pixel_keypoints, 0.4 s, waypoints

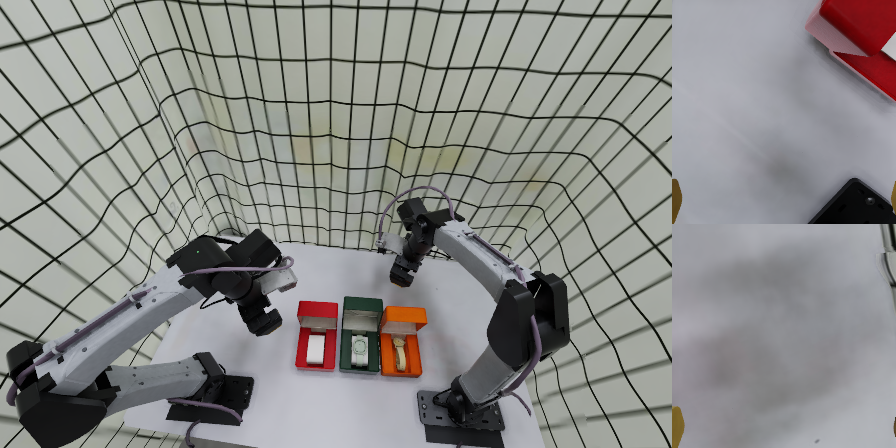R 198 121 784, -9 50 86, 44 -75 49, 93. L -172 188 625, 12 52 85, 55 68 -49, 94. Camera 793, 2 -66 -75

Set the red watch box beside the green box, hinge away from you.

R581535500559587497572536503 L408595505440652498419590506
